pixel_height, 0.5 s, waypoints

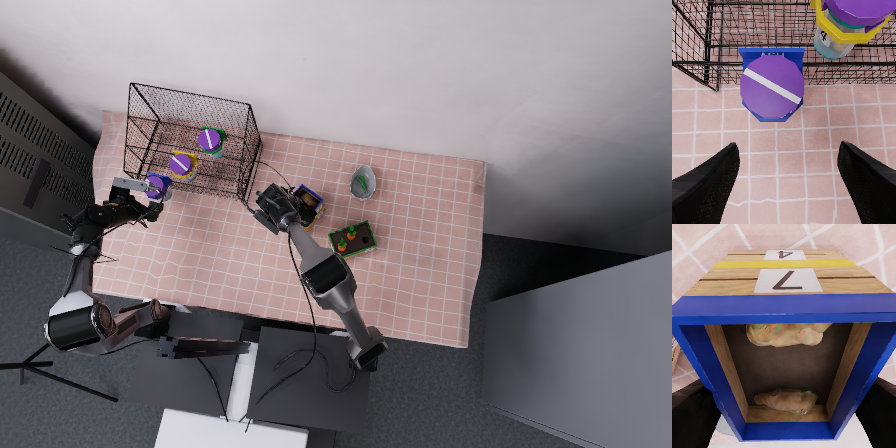R -100 1124 395, 24 94 25, -79 4 62, 84. L -521 1047 379, 10 87 48, 98 0 -20, 75. Camera 1212, 1 96 29, 100 -1 0

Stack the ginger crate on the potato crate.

R301211083506500503459 L146204164500500500501
